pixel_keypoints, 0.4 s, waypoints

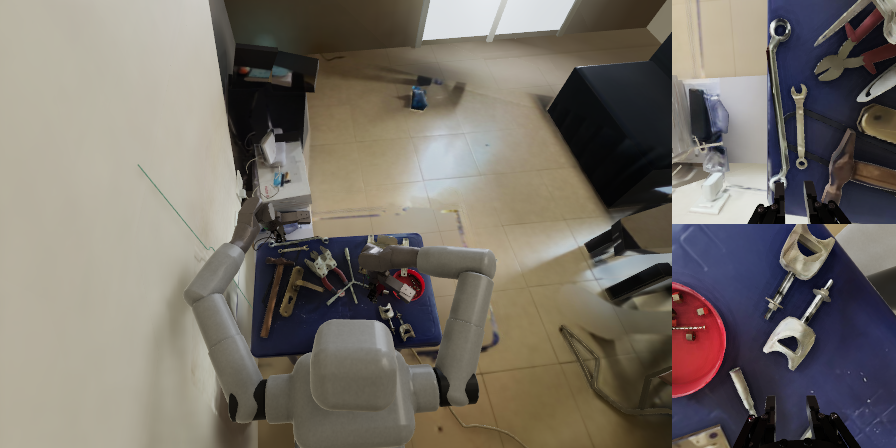R 155 270 1313, 12 63 77, -63 65 -43, 28. L -207 49 1397, 17 36 92, 13 92 -38, 18. Camera 1348, -2 -51 -86

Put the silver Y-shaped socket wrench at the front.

R520561540526576539524589541 L438503500448523502448514498
